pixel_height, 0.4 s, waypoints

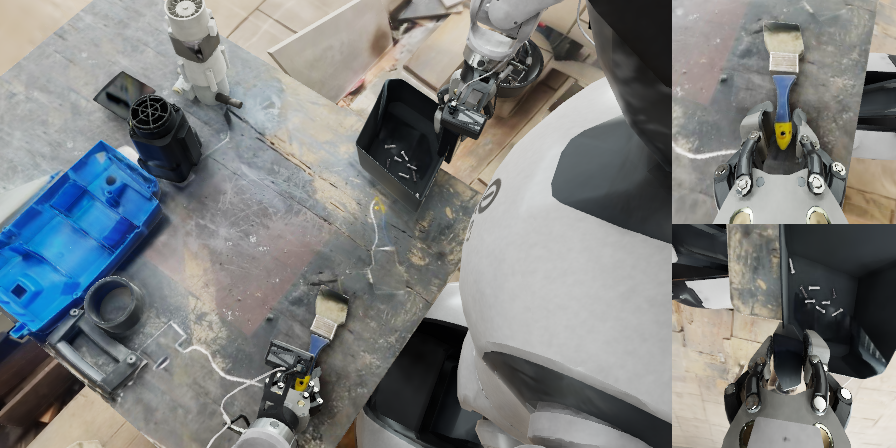R 214 859 562, -20 92 -33, -89 -3 46, 39. L -52 961 147, 27 63 73, 94 -1 -34, 24. Camera 984, 0 92 40, 100 0 0

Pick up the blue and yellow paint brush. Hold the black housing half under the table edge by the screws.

R418170124499500501461 L305372023498500501476
